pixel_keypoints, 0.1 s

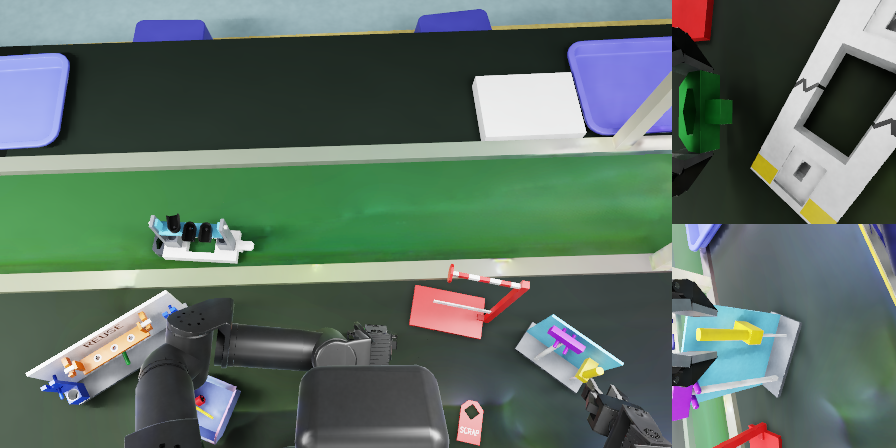R 514 323 1017, 19 -20 96, -95 -28 13, 34. L 82 257 1207, 4 3 100, -100 -5 4, 68. Camera 1252, -2 -38 -92

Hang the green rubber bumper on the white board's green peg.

R783801500779756500748741500 L537680496525663496545665497
